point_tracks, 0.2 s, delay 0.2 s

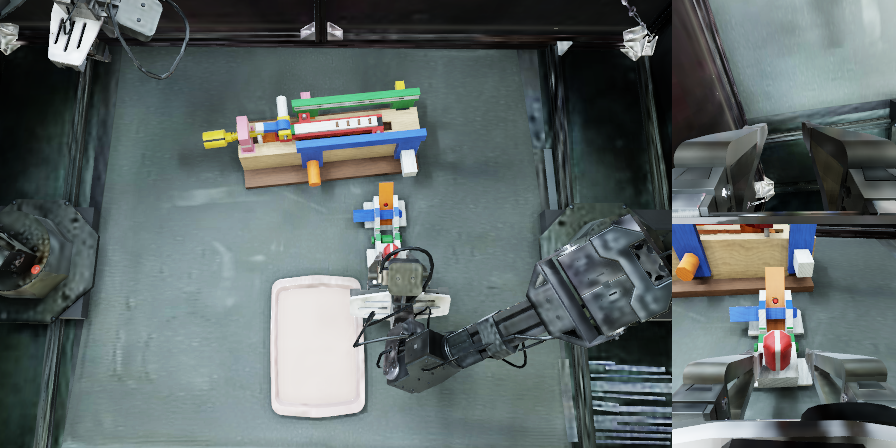R 96 55 964, 0 -71 70, 100 -1 -1, 37. L -331 -261 852, 4 16 99, -21 97 -15, 29. Camera 993, 1 -25 -97
0: (399.7, 317.7, 0.880)
1: (377.0, 257.6, 0.965)
2: (411.9, 257.4, 0.964)
10: (66.8, -0.9, 0.734)
11: (103.3, 59.4, 0.848)
12: (112.4, 28.3, 0.856)

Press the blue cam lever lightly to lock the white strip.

0: (391.8, 322.3, 0.814)
1: (358.8, 258.7, 0.895)
2: (395.3, 259.6, 0.906)
10: (66.8, -0.8, 0.734)
11: (103.2, 59.7, 0.848)
12: (112.5, 28.0, 0.856)
